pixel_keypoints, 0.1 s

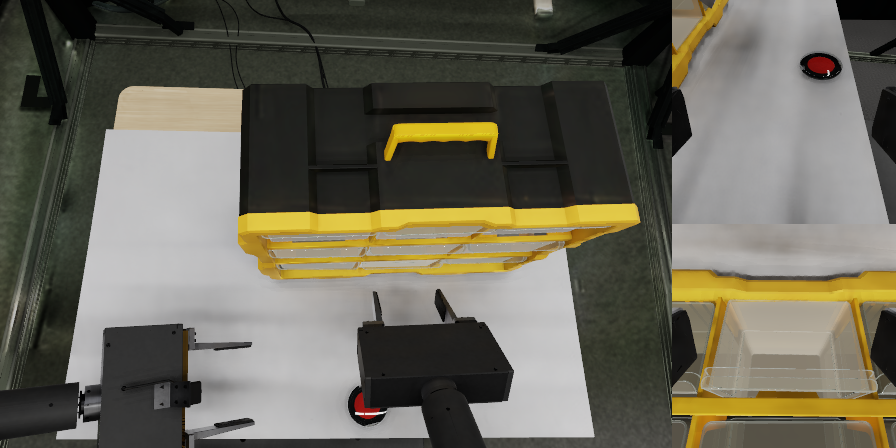R 100 110 594, -5 -42 91, -100 3 -4, 82. L -123 205 549, 86 6 51, 8 96 -26, 86. Camera 693, 4 -27 -96

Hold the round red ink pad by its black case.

R606749383619657418538662417 L304757500
